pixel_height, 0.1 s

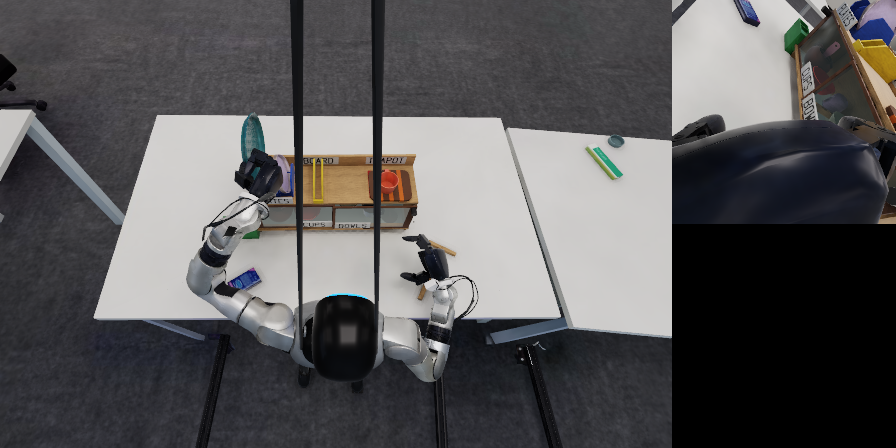R 207 902 370, -90 34 28, -1 -65 76, 94, tips -24 27 117, -28 136 118, -53 46 56. L -197 643 497, -69 3 72, 72 18 68, 4, tips 5 79 120, 10 98 119, 51 52 62. Camera 1049, 2 89 46, 100 -2 0

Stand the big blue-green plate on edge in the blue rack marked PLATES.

R404256147 L242160399503496507496i500500500
